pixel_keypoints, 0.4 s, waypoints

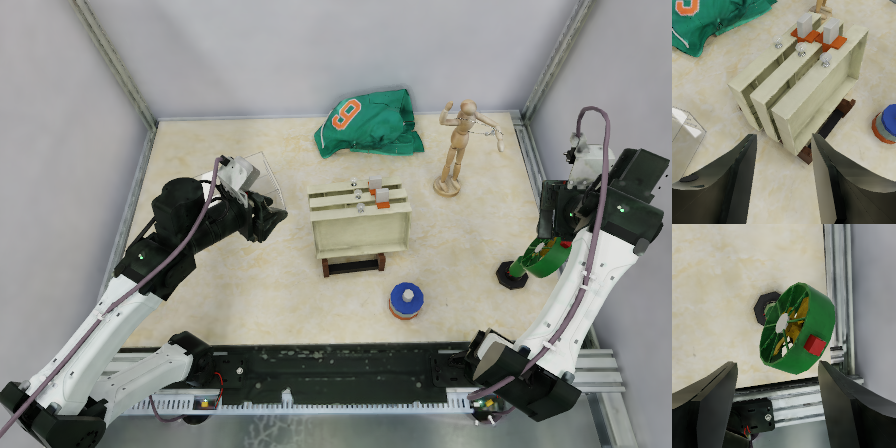R 414 3 756, 16 -13 98, 99 3 -16, 60. L -116 -35 775, 70 -46 55, 71 56 -43, 39. Camera 952, -3 -50 -87

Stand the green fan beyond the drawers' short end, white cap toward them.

R756569525709529517746570525 L386518500451487498429460501
